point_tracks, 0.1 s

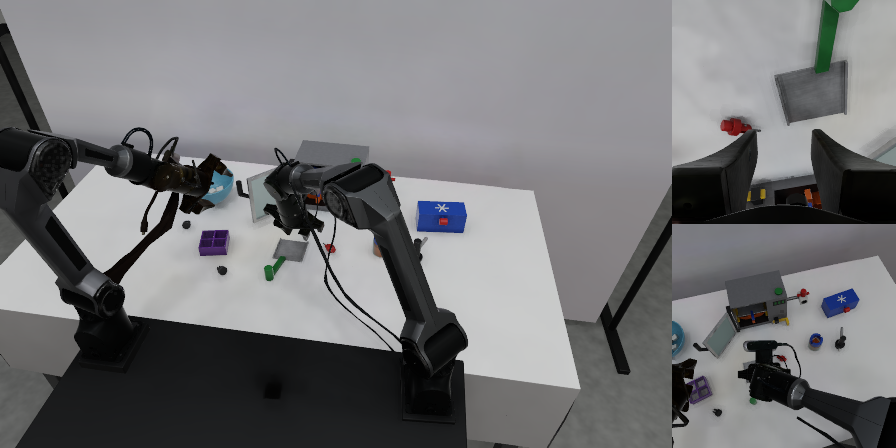R -91 19 1182, 7 49 87, -92 -30 25, 38. L -279 -85 1151, 34 6 94, -52 84 14, 78. Camera 888, 0 -76 -65
0: (290.6, 205.8, 1.078)
1: (309.2, 235.5, 1.175)
2: (287.4, 228.2, 1.189)
10: (185.1, 180.5, 1.039)
11: (207.2, 205.6, 1.158)
12: (227.7, 169.9, 1.145)

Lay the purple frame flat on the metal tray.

0: (292.1, 206.8, 1.079)
1: (311.0, 237.0, 1.175)
2: (288.9, 229.7, 1.190)
10: (187.3, 184.1, 1.059)
11: (200.5, 214.3, 1.174)
12: (230.7, 182.7, 1.169)
